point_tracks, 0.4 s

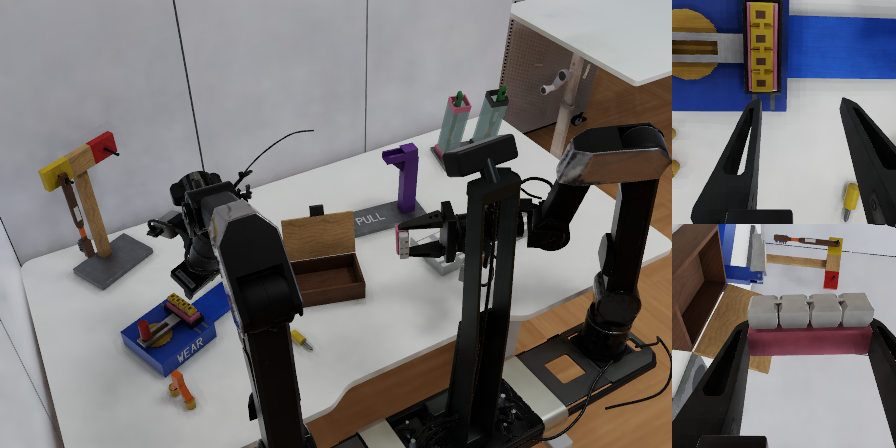R 120 26 1155, -99 15 -2, -9 -68 -73, 64. L -226 102 1131, -27 52 81, 62 -55 56, 48. Camera 922, -1 -76 -65
0: (475.2, 228.5, 1.158)
1: (406.5, 255.0, 1.185)
2: (405.9, 222.4, 1.125)
10: (209.9, 249.5, 1.034)
11: (215.7, 272.7, 1.150)
12: (186.1, 296.9, 1.112)

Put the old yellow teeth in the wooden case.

0: (475.2, 228.5, 1.158)
1: (406.4, 252.9, 1.181)
2: (405.9, 224.6, 1.129)
10: (203.3, 256.4, 1.032)
11: (205.3, 275.8, 1.149)
12: (174.0, 299.6, 1.110)
